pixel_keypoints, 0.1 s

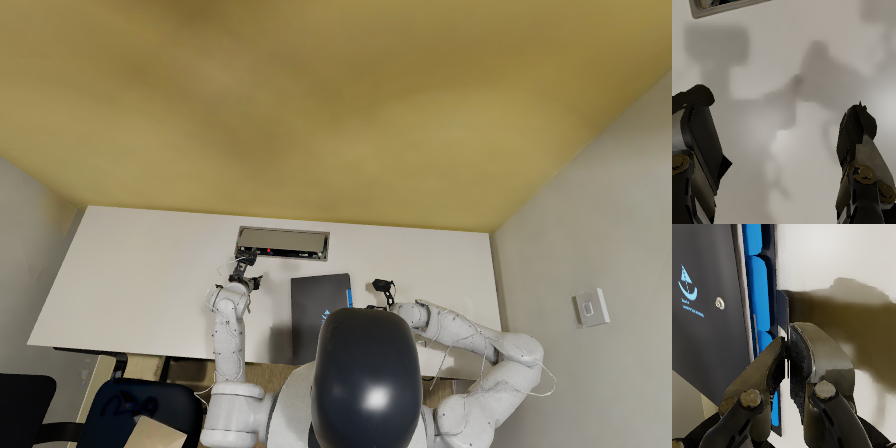R 116 341 1296, -62 15 77, 78 21 59, 2. L -323 191 1257, 0 -21 98, 95 29 6, 70. Camera 1362, 0 -43 -90

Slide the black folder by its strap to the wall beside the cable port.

R562636498537633501539633496 L405595500428581500401570500
